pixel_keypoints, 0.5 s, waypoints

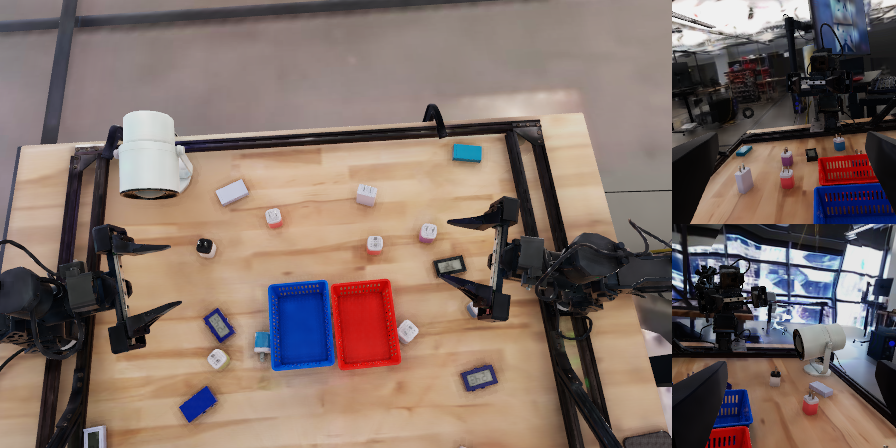R 175 40 749, -98 -20 -7, 18 -96 23, 80. L -249 77 730, 97 -25 -4, 24 96 -17, 80. Camera 942, 0 -33 -94

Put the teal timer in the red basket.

R696529507617555527622470548
